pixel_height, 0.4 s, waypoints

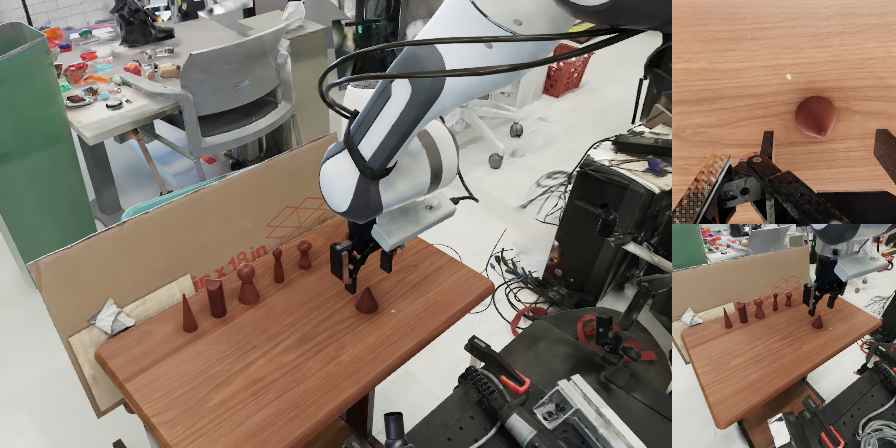R 54 652 717, 1 100 -1, -77 0 -64, 75. Camera 713, 0 60 80, 100 0 0

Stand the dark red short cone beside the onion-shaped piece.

R367298019501500501500
